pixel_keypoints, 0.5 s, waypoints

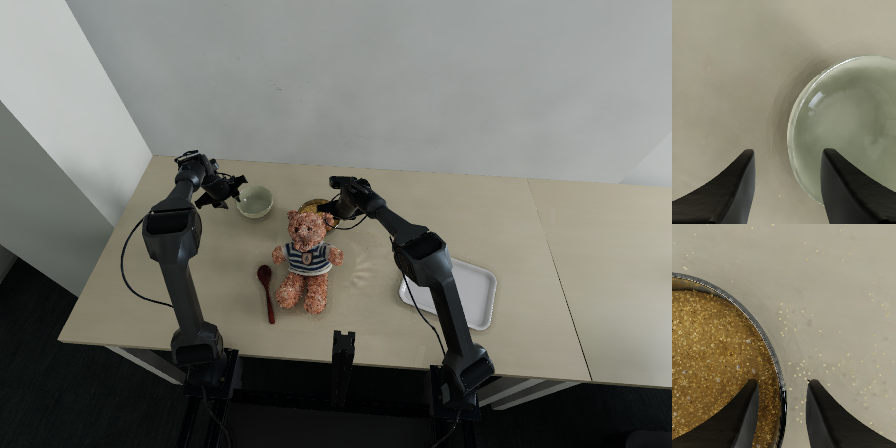R 11 -26 1117, -20 27 94, 98 2 20, 27. L -329 -71 1104, 14 34 93, 87 -49 5, 36. Camera 961, 1 -57 -82

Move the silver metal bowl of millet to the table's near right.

R512469499500487502506487497 L383445518406464516393474517
